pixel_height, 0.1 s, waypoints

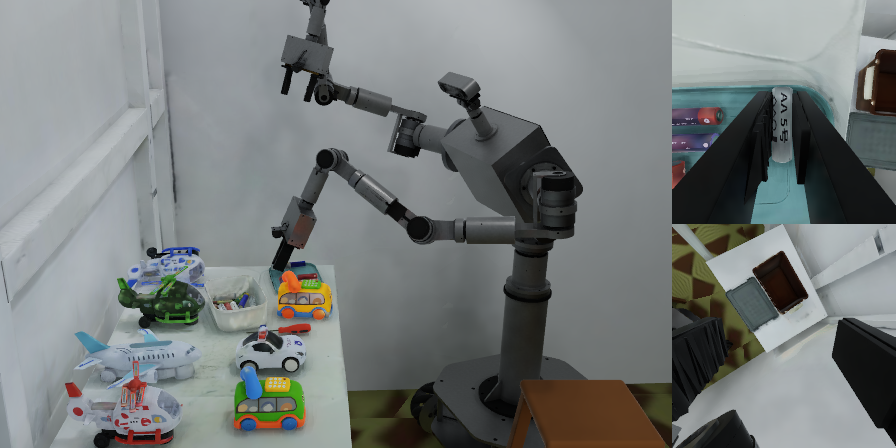R -121 393 2238, -28 95 -13, -86 -19 47, 72. L -144 734 1720, -41 91 -8, -18 0 98, 13. Camera 766, 0 34 94, 100 0 0

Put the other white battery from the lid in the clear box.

R296094373500500500500 L269257080500500499495
